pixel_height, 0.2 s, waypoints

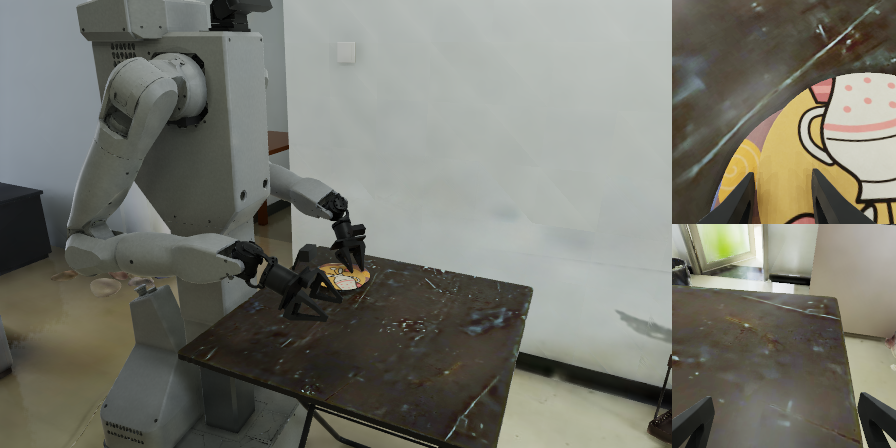R -12 523 930, 88 36 -33, -34 -3 -94, 89. L 62 651 1393, 30 70 -65, -90 -1 -43, 35. Camera 677, 0 34 94, 100 0 0

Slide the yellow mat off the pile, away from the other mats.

L343271026498501505499
